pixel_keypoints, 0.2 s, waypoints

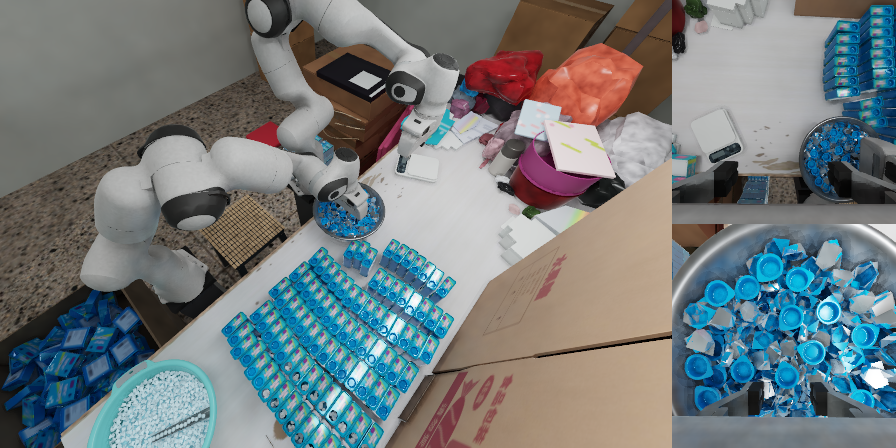R 28 -60 1020, -1 53 85, 72 60 -36, 42. L 267 -252 884, -2 54 84, -66 63 -42, 78. Camera 957, 0 -53 -85

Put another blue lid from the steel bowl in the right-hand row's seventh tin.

R508450507502474504512484508 L589343500
